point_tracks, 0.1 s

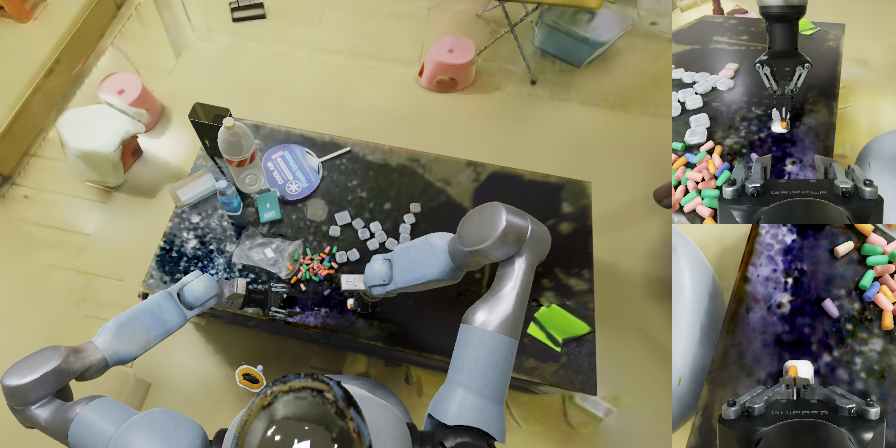R 56 243 1243, -19 41 89, -3 -91 41, 3. L -95 228 1171, 82 21 53, 3 91 -41, 49. Camera 1253, -1 -41 -91
0: (364.9, 294.6, 1.136)
1: (354.8, 308.7, 1.239)
2: (354.4, 301.0, 1.248)
10: (263.5, 299.6, 1.108)
11: (302.3, 316.7, 1.157)
12: (302.5, 292.6, 1.185)

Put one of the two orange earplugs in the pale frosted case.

0: (364.5, 294.7, 1.137)
1: (354.5, 308.7, 1.239)
2: (354.1, 301.3, 1.249)
10: (263.6, 299.7, 1.108)
11: (302.3, 316.9, 1.157)
12: (302.5, 292.5, 1.185)
